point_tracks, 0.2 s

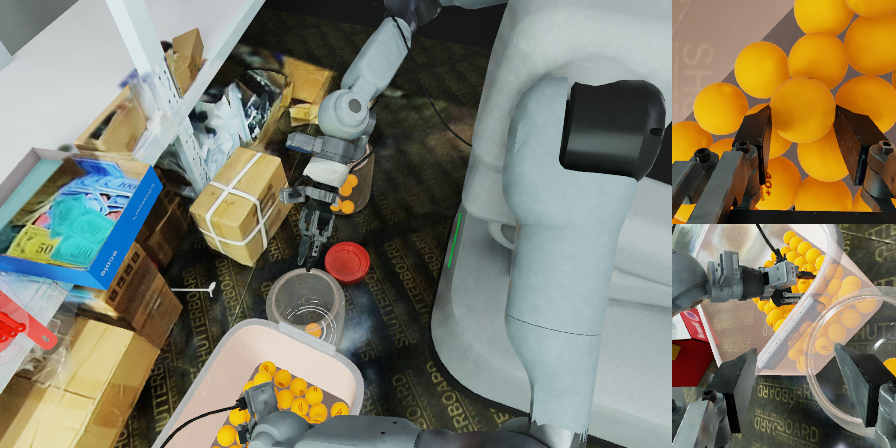R -61 77 799, -25 96 8, -38 -17 91, 53. L -178 433 892, -32 31 89, 90 -20 39, 37. Camera 1023, 0 -57 -82
0: (320.0, 203.8, 0.790)
1: (310.7, 268.1, 0.765)
2: (299.3, 258.5, 0.832)
10: (263.8, 429.5, 0.785)
11: (267.5, 416.8, 0.903)
12: (241.8, 427.0, 0.881)

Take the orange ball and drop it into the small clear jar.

0: (320.0, 203.8, 0.790)
1: (310.8, 268.2, 0.765)
2: (299.2, 258.5, 0.832)
10: (264.5, 428.4, 0.782)
11: (267.0, 415.5, 0.900)
12: (243.3, 424.7, 0.879)
